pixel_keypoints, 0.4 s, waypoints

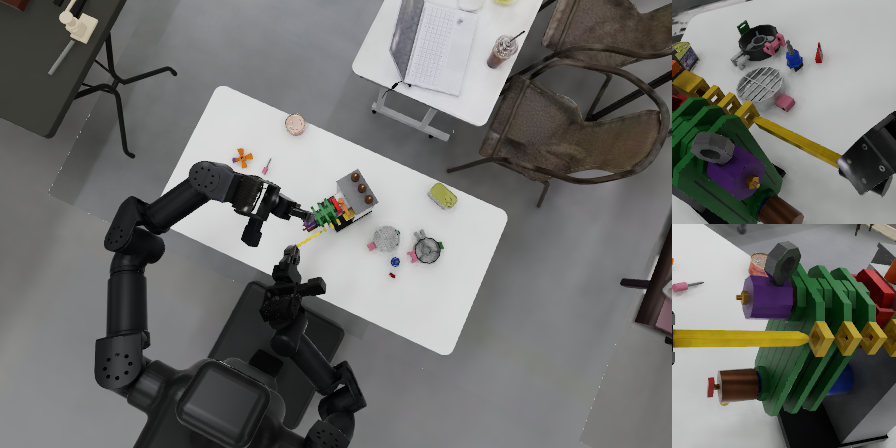R -133 84 1180, 11 -72 69, 36 67 65, 16. L -91 -33 1101, 62 18 76, -66 -39 64, 66. Camera 1383, 0 -10 -100

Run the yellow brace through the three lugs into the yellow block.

R452586500458535505461542496 L438469500459474502479492497
